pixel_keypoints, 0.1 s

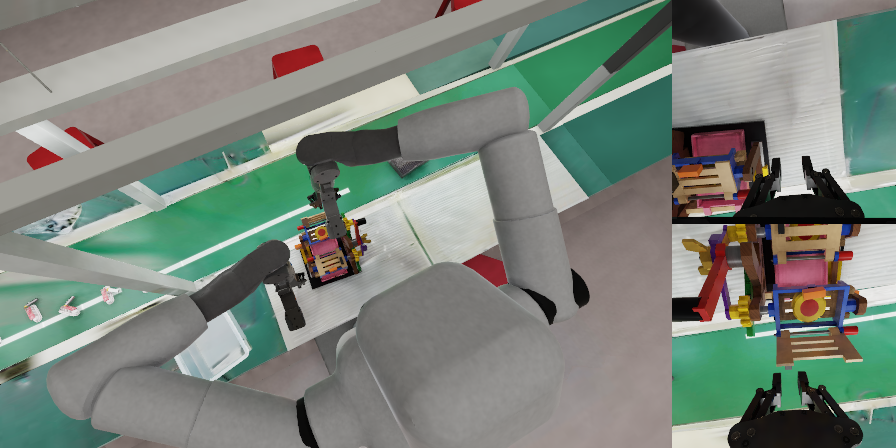R -33 -56 852, -1 29 96, -95 31 -10, 18. L -124 184 862, 5 41 91, -95 31 -9, 24. Camera 1014, 0 -29 -96

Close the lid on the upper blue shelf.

R488451517497471515482478514 L450578500452596500464591499
